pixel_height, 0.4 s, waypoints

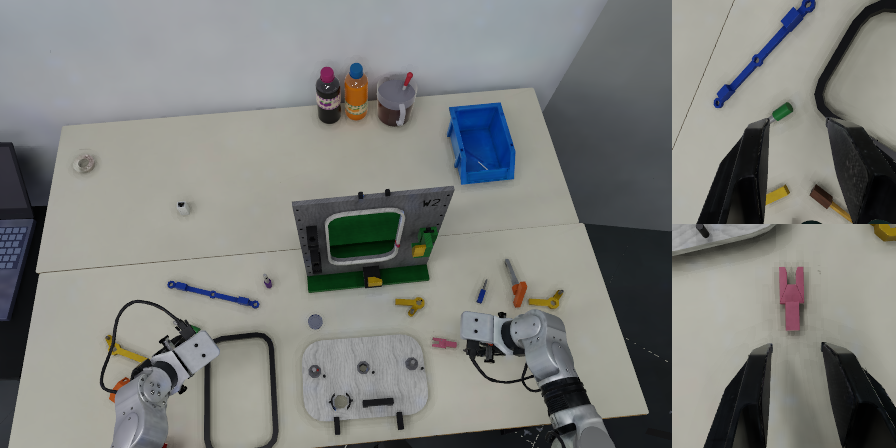R 232 973 223, -49 87 9, 15 -1 99, 27. L -275 888 199, 11 79 60, 55 45 -70, 32. Camera 1017, -2 90 44, 100 2 0

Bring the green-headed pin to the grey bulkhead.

R469342044 L191341099473530537499
